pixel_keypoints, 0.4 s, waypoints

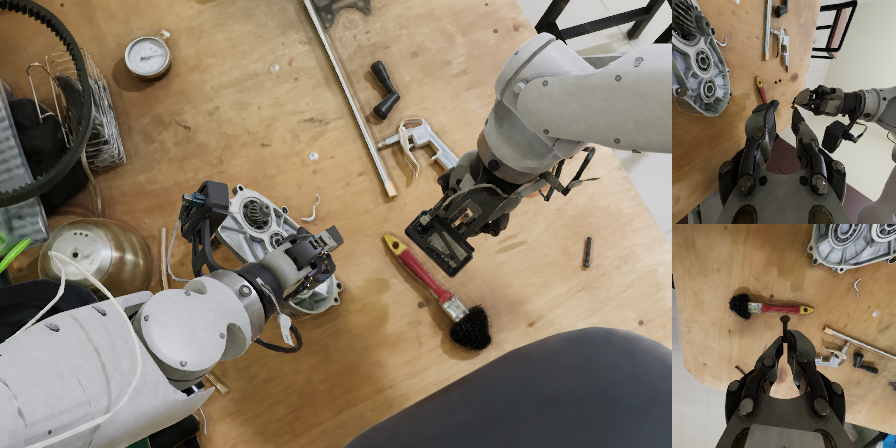R 135 6 925, -29 52 81, -70 -69 20, 4. L -10 21 852, 55 -36 75, 52 -56 -65, 16. Camera 1017, 0 -26 -97

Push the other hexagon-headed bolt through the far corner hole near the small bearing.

R628410489584520478571503477 L453636491527546493513572489
